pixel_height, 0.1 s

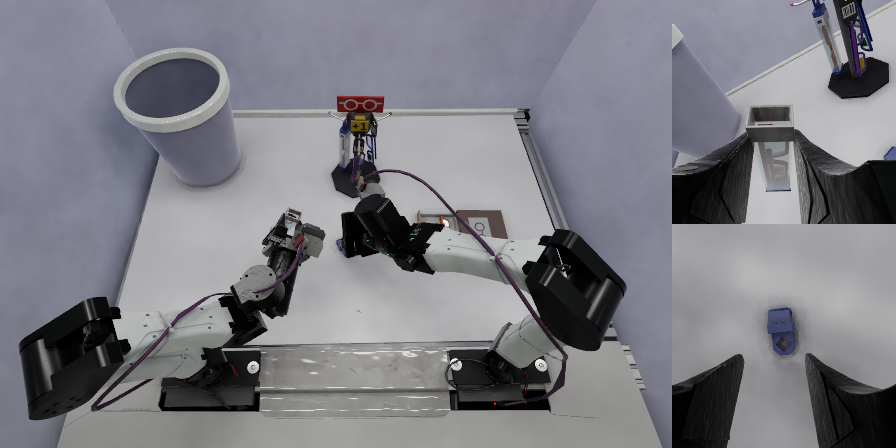R 40 769 389, -43 68 60, 90 24 37, 51. L -93 643 372, 19 -8 98, 89 44 -13, 30. Camera 851, 0 87 49, 100 0 0

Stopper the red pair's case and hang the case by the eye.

R352238070517499489501 L291219208500500500470
